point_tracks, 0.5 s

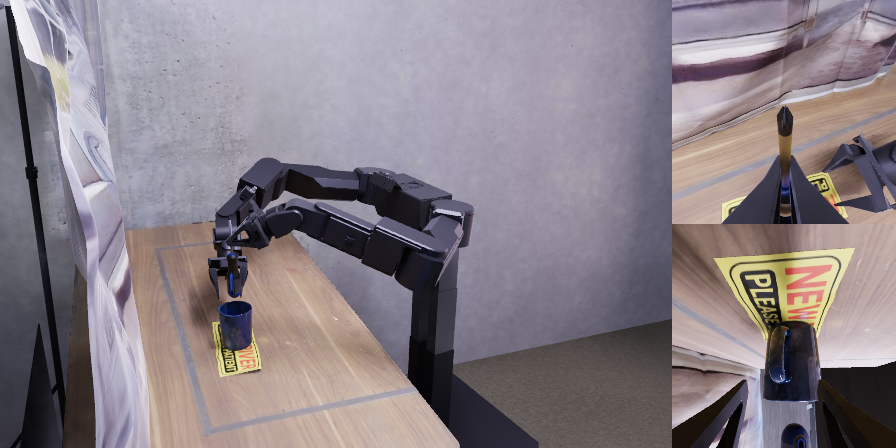R -278 181 1671, 11 90 -42, 99 -5 15, 54. L -248 41 1521, -91 38 17, 3 -34 94, 6. Base. Camera 840, 0 -94 -34
0: (227.6, 251.2, 1.721)
1: (215.3, 294.5, 1.665)
2: (243.8, 292.5, 1.676)
10: (276.5, 221.8, 1.501)
11: (232.5, 239.3, 1.533)
12: (230.5, 243.2, 1.509)
base: (0.000, 0.000, 0.000)

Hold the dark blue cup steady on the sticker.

0: (226.9, 251.6, 1.719)
1: (214.2, 294.9, 1.664)
2: (243.3, 292.9, 1.675)
10: (276.5, 222.5, 1.500)
11: (232.2, 240.5, 1.529)
12: (230.6, 243.5, 1.510)
